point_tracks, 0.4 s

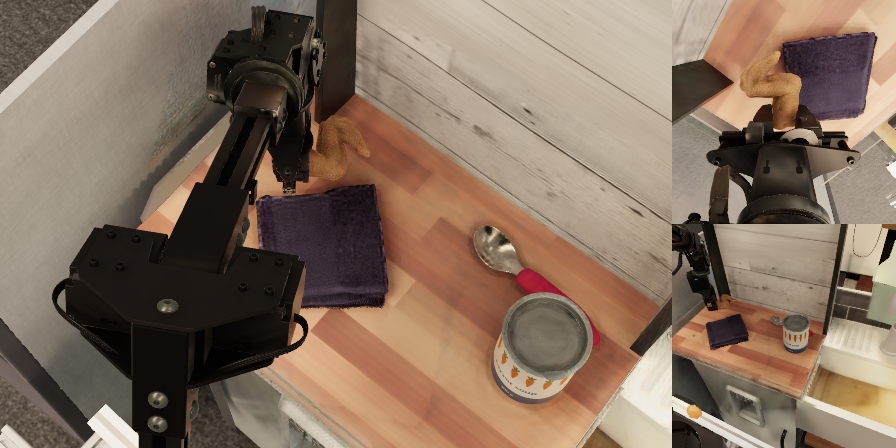R -35 -56 843, 0 42 91, -2 91 -42, 22. Camera 808, 0 -42 -91
0: (287.0, 71.8, 0.734)
1: (293.6, 131.4, 0.852)
2: (291.8, 177.8, 0.835)

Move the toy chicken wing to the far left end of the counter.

0: (265.4, 57.2, 0.770)
1: (274.1, 123.2, 0.885)
2: (272.3, 155.5, 0.872)
